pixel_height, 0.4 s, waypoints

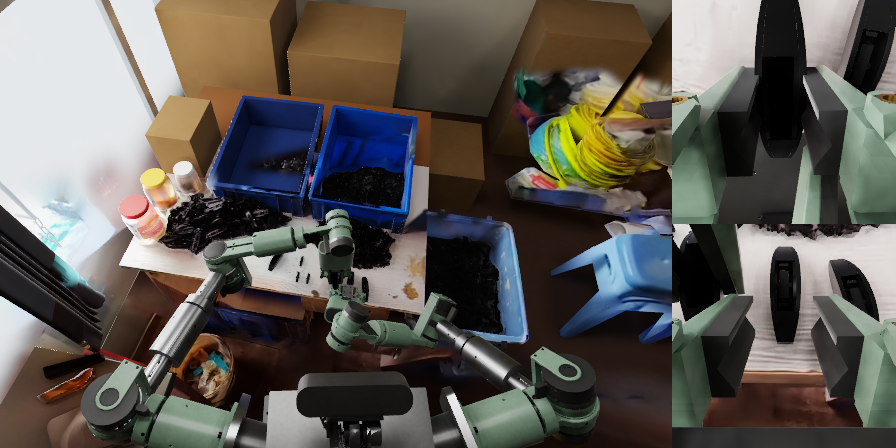R 55 1134 521, 11 71 70, 99 0 -15, 30. L 15 1137 563, 0 100 0, 100 0 1, 18. Camera 1188, 1 83 56, 100 -1 0

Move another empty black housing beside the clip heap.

R348291054500500500502 L335281038500499500496
